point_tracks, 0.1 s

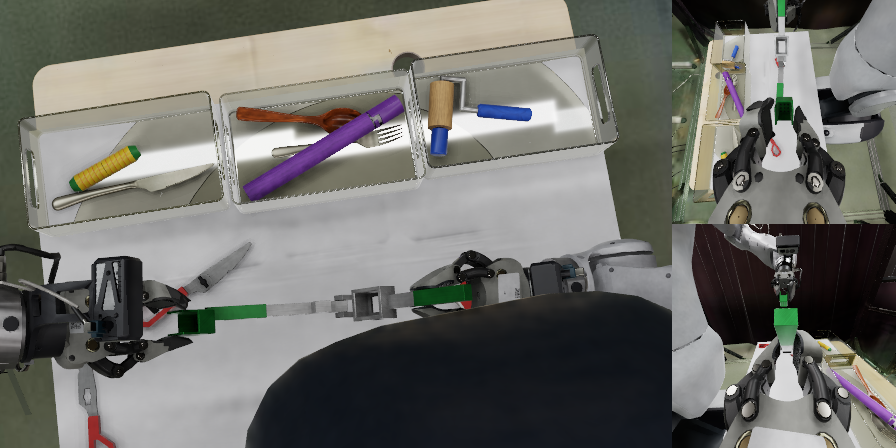R 87 77 838, -96 2 -28, -7 -98 17, 17. L -155 97 790, 84 4 55, 7 98 -17, 25. Camera 1117, 0 -16 -99
0: (523.7, 293.5, 0.871)
1: (421.3, 316.8, 0.835)
2: (418.2, 281.0, 0.841)
10: (50.7, 327.6, 0.724)
11: (178.1, 346.6, 0.786)
12: (176.5, 300.4, 0.794)

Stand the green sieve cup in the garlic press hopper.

0: (518.5, 294.9, 0.872)
1: (415.6, 309.9, 0.837)
2: (413.9, 290.6, 0.840)
10: (62.1, 322.7, 0.715)
11: (191.1, 329.2, 0.775)
12: (190.4, 308.2, 0.779)
